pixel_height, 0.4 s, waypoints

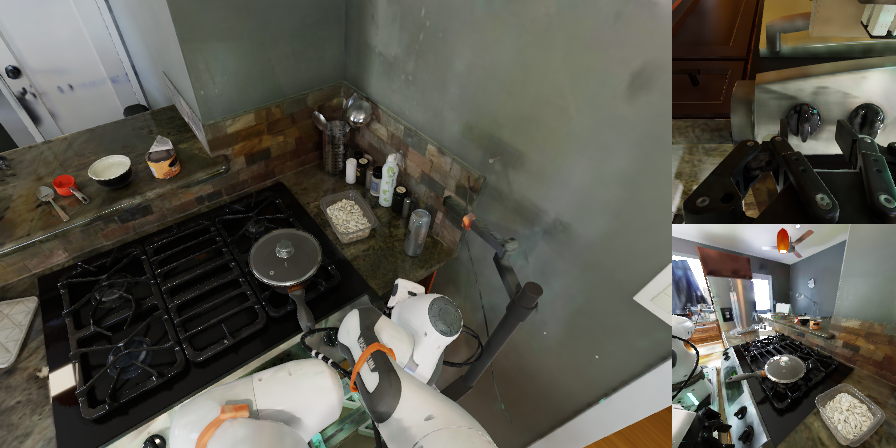R 90 853 446, -28 87 40, -84 -3 -54, 49. Camera 886, 0 73 69, 100 0 0

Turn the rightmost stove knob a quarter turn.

R369323039505500500499
